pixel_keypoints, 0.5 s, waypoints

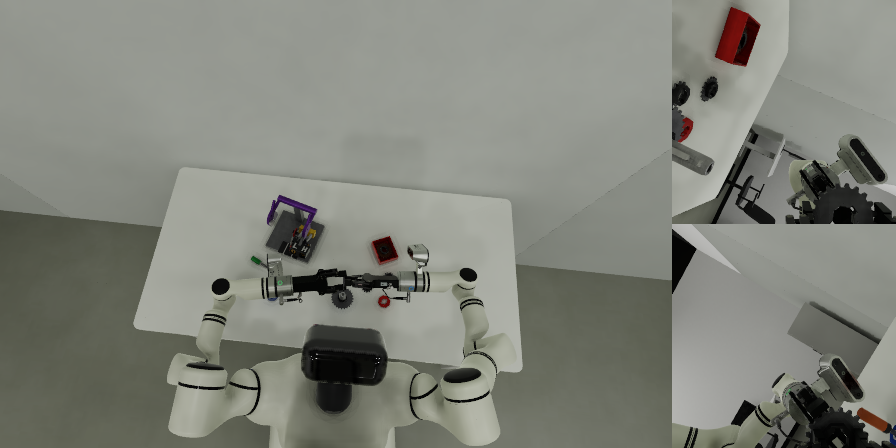R 35 157 1070, -100 -2 0, 0 -15 99, 28. L 13 157 1071, 99 -7 10, 2 -72 -69, 54. Camera 1282, 1 -38 -92

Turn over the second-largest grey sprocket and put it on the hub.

R556586500513587513512583487 L461590500505571498504597503
